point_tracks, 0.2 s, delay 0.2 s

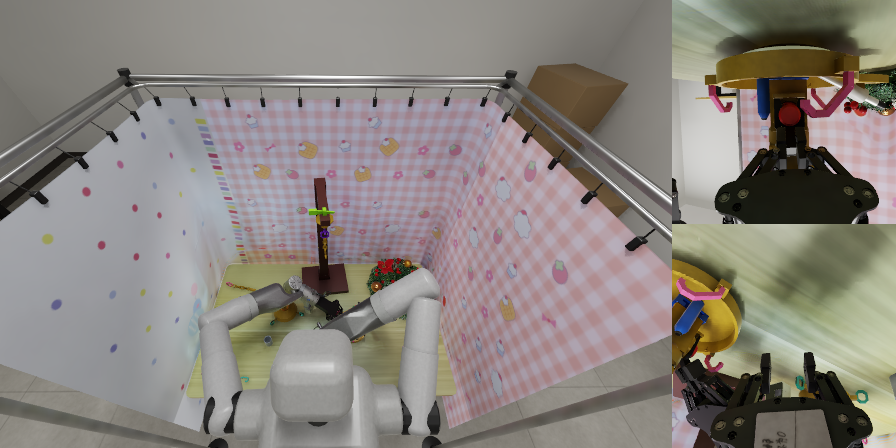R -37 456 1044, -6 43 90, -83 48 -28, 30. L 30 392 1129, 81 56 15, 35 -68 64, 8. Camera 1173, 1 -69 -72
0: (327.3, 339.3, 0.936)
1: (331.8, 336.8, 1.051)
2: (321.1, 344.5, 1.036)
10: (319.7, 301.8, 1.110)
11: (344.1, 313.6, 1.138)
12: (341.9, 319.6, 1.120)

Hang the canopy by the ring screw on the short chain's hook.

0: (327.3, 339.3, 0.936)
1: (332.0, 336.6, 1.051)
2: (321.0, 344.6, 1.036)
10: (319.4, 302.0, 1.111)
11: (344.3, 312.1, 1.143)
12: (340.9, 321.3, 1.116)
